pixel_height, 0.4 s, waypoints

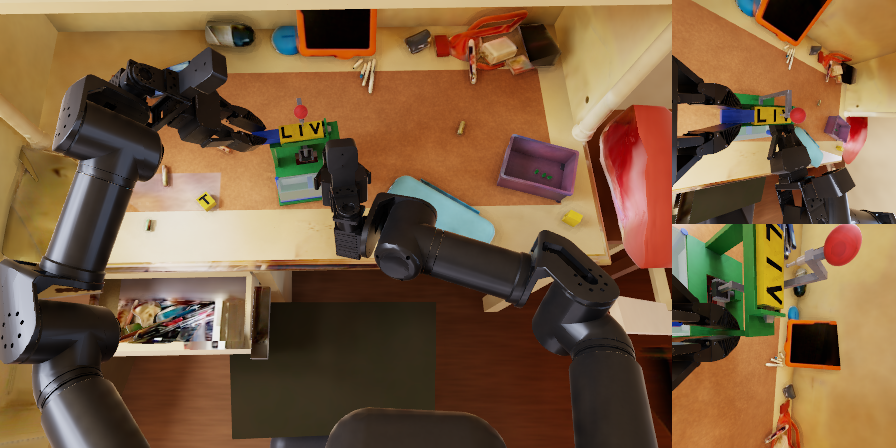R 1 886 466, -11 47 88, 99 -1 12, 7. L -140 794 444, 67 74 10, 14 0 -99, 20. Camera 974, 0 94 33, 100 0 0

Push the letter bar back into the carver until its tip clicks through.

R334149089500498501493 L259134180500500500480
